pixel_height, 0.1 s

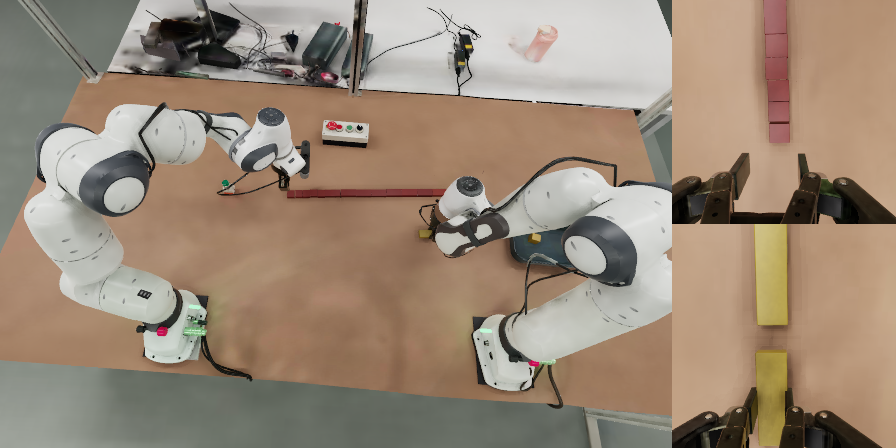R 360 1152 454, -1 100 0, 2 0 -100, 28. L -156 1081 614, 0 100 0, 1 0 -100, 48. Camera 1178, 1 92 39, 100 -2 0

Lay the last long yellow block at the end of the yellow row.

R433233024499500500472 L287182097
